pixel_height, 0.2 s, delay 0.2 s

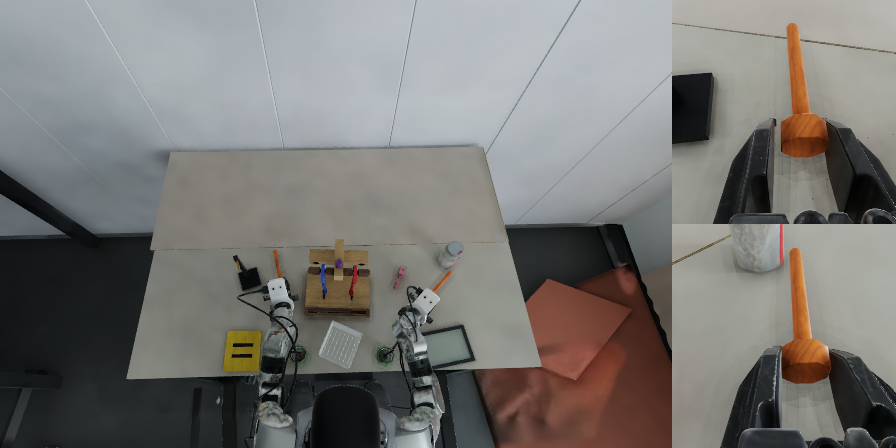R 292 1072 280, 62 47 62, 71 -1 -70, 23. L -165 1068 328, -20 47 86, 98 0 22, 23. Camera 1104, 1 90 44, 100 -1 0

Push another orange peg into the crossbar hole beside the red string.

R429300065503487502487 L276293069510509501488
